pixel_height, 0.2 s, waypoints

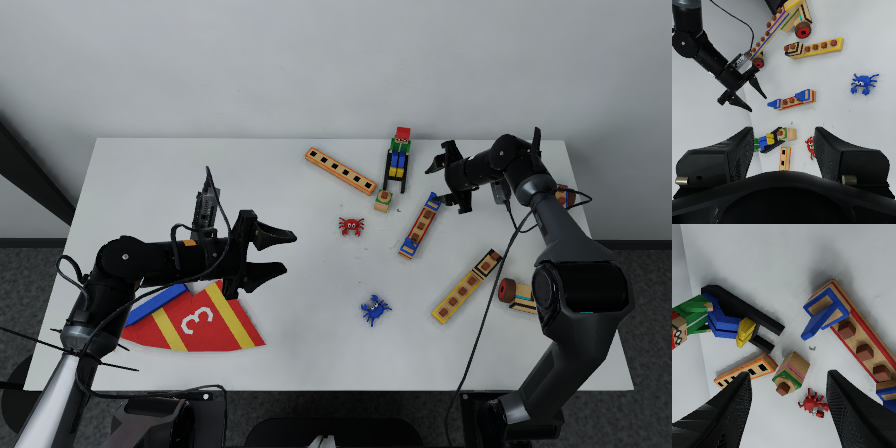R 220 768 455, -36 89 29, 24 39 -89, 51. L -76 602 234, 81 52 29, -29 77 -58, 53. Camera 884, 1 91 42, 100 -1 0

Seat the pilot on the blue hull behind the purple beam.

R434178120511484482500 L282252282500500500499
